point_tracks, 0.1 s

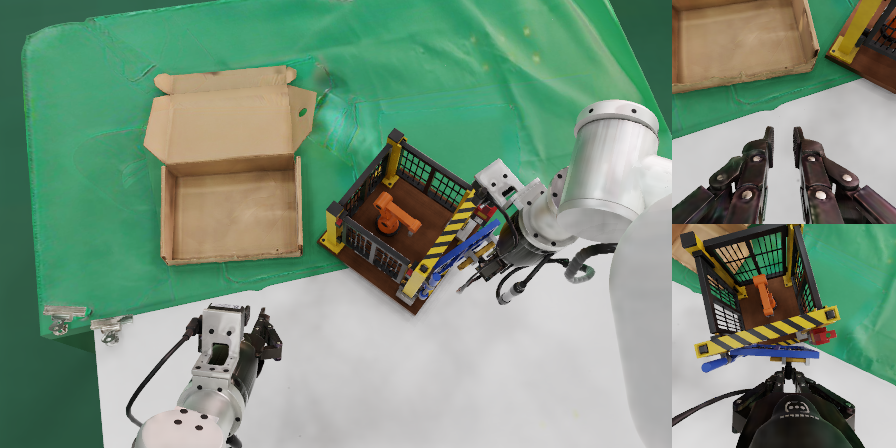R 246 71 910, -4 32 95, 80 -55 22, 15. L -124 141 866, 6 -27 96, 99 10 -4, 17. Camera 988, 0 -33 -94
0: (516.4, 247.8, 0.797)
1: (482.7, 274.8, 0.907)
2: (498.9, 262.4, 0.914)
10: (235.9, 355.7, 0.750)
11: (266.2, 318.3, 0.865)
12: (242.1, 315.7, 0.866)

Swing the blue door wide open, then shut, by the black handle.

0: (512.3, 240.5, 0.800)
1: (482.9, 266.2, 0.911)
2: (491.6, 258.4, 0.916)
10: (235.9, 356.0, 0.750)
11: (266.1, 318.6, 0.865)
12: (242.0, 315.9, 0.867)
